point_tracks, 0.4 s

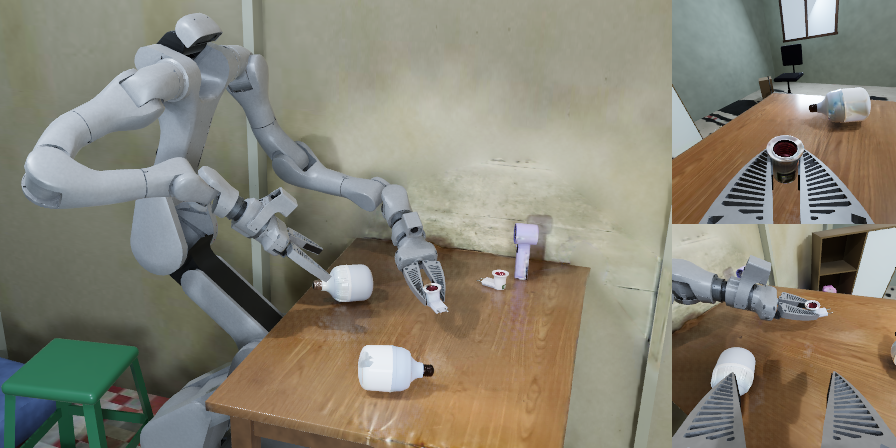R -34 93 1832, 76 51 40, 16 45 -88, 119. L 228 171 1821, 22 68 -70, -97 19 -12, 35. Camera 885, 0 -94 -34
0: (281.8, 237.4, 1.784)
1: (317.4, 249.2, 1.893)
2: (326.1, 278.0, 1.771)
10: (418.1, 260.2, 1.904)
11: (421.8, 299.0, 1.817)
12: (444.3, 294.3, 1.824)

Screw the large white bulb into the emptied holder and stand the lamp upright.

0: (282.7, 229.1, 1.823)
1: (314.2, 242.5, 1.937)
2: (324.2, 271.0, 1.815)
10: (417.2, 258.2, 1.915)
11: (426.6, 294.5, 1.828)
12: (434.7, 293.9, 1.832)
